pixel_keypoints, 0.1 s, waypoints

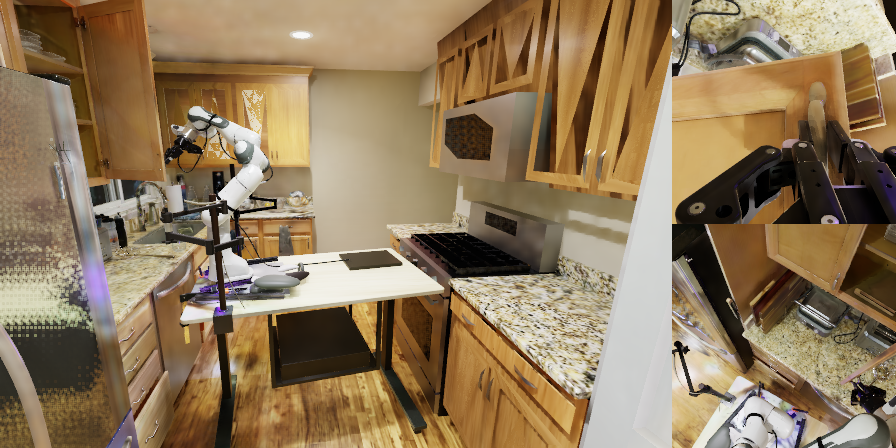R -903 -333 1641, -41 83 -37, 81 15 -56, 15. Camera 663, 0 -97 -24

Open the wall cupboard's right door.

R346381503330406507335406500
